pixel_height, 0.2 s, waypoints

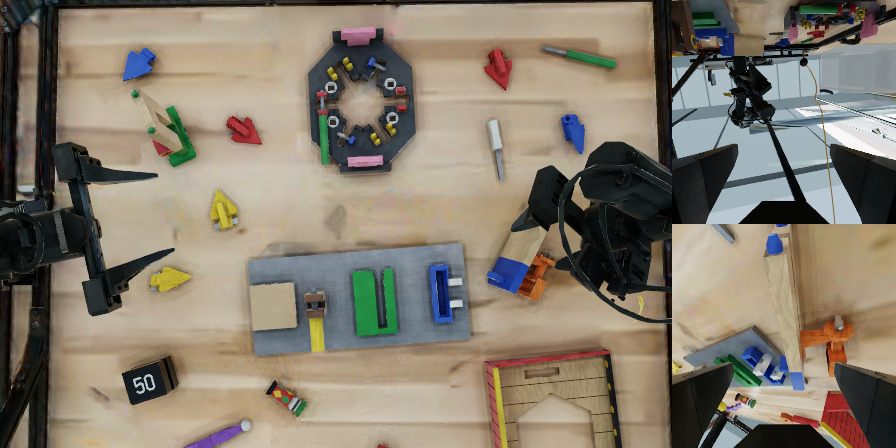R 232 790 16, -55 81 -20, 75 37 -55, 80. L -222 686 47, 97 8 22, -21 -7 97, 80. Camera 870, -3 100 5, 100 3 0

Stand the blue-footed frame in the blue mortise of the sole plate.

R543247074498489496500
